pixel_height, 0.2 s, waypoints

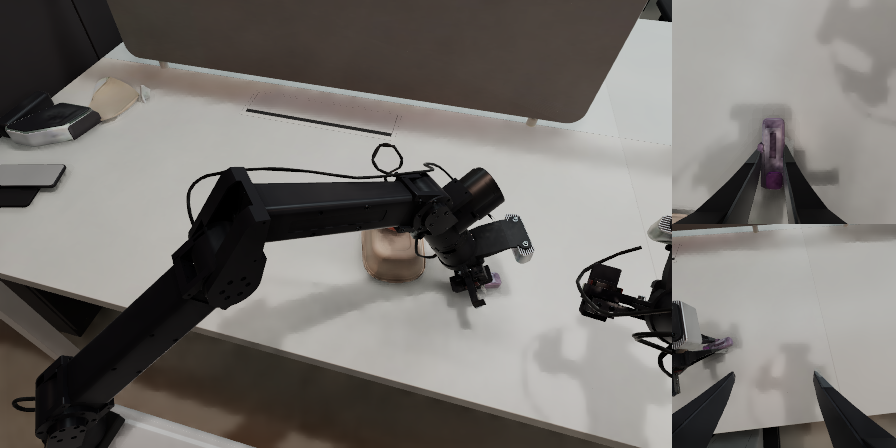R 371 452 256, 23 75 62, 94 1 -35, 87. L 236 586 378, 54 84 3, 5 1 -100, 25. Camera 612, 0 76 65, 100 0 0

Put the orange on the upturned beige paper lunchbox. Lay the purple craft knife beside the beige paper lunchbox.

R636302159500499499500 L477280022499501500523
